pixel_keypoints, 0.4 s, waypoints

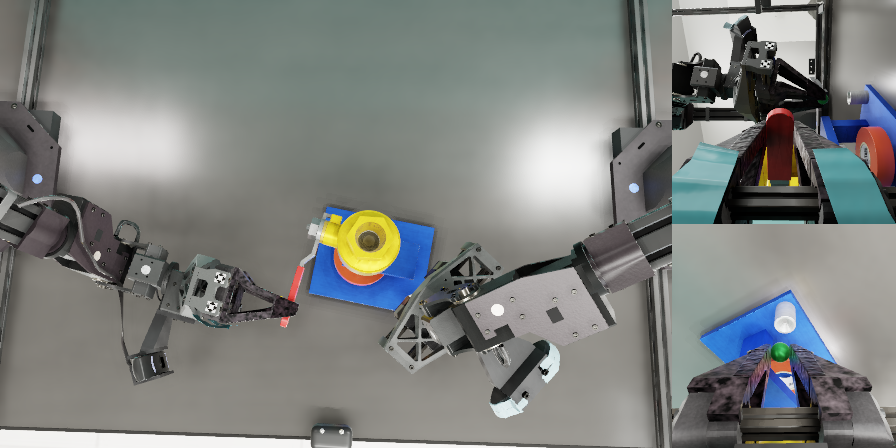R 106 93 727, -9 6 99, -67 73 -10, 14. L -56 97 675, 96 26 -3, -1 15 99, 18. Camera 811, 1 -18 -98

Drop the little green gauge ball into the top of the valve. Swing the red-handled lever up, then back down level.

R625594284595580322582602323 L350586500452628492450628509
